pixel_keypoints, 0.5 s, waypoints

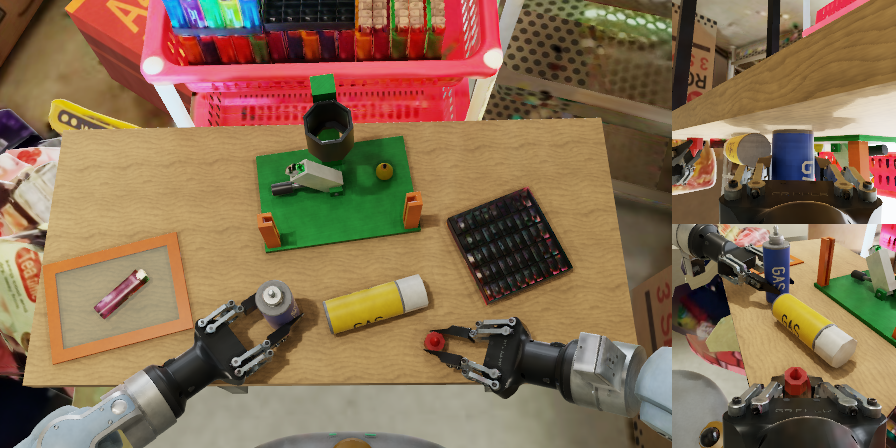R 126 152 821, -75 -5 66, 33 -89 31, 24. L -64 105 830, 76 -50 42, -64 -72 29, 44. Camera 1364, -4 -34 -94

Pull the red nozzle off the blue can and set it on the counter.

R686704506597689510600666501 L374702500445610493457632507
